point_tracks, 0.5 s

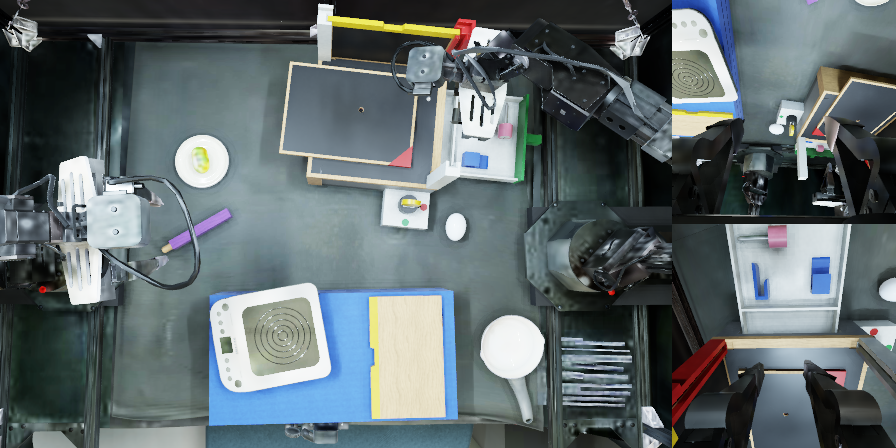R 197 -189 709, -12 3 99, -12 99 -5, 36. L -223 9 550, 47 2 88, -12 -99 8, 63. Camera 848, 2 -8 -100
0: (493.8, 80.4, 0.590)
1: (460.3, 89.7, 0.710)
2: (456.4, 123.9, 0.708)
10: (59.3, 230.8, 0.444)
11: (155.1, 198.3, 0.553)
12: (160.7, 264.0, 0.546)

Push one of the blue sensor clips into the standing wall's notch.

0: (504.6, 116.8, 0.637)
1: (474.8, 122.2, 0.758)
2: (472.0, 154.0, 0.755)
10: (59.3, 230.8, 0.444)
11: (155.0, 198.0, 0.553)
12: (160.7, 264.4, 0.547)
